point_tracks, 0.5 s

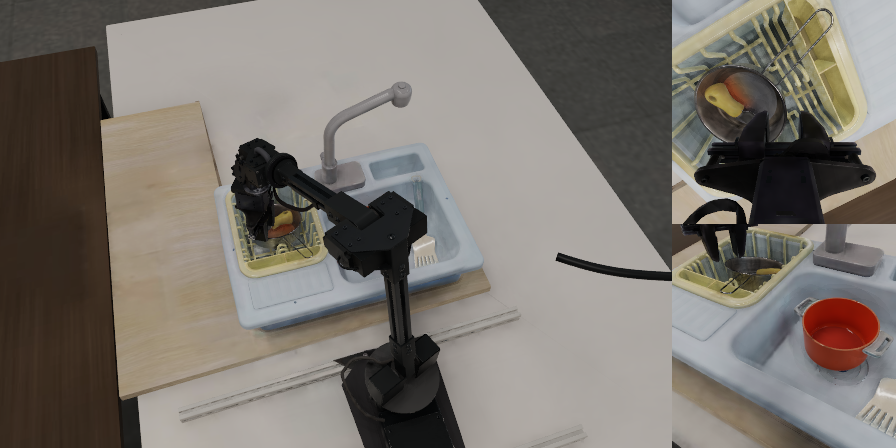R -120 5 939, -1 66 75, -22 73 -65, 26. Camera 887, 0 -57 -82
0: (257.0, 174.3, 0.850)
1: (267.8, 217.2, 0.954)
2: (259.4, 237.4, 0.924)

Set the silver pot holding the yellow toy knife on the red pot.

0: (260.0, 187.6, 0.871)
1: (267.5, 233.6, 0.967)
2: (263.9, 242.4, 0.954)
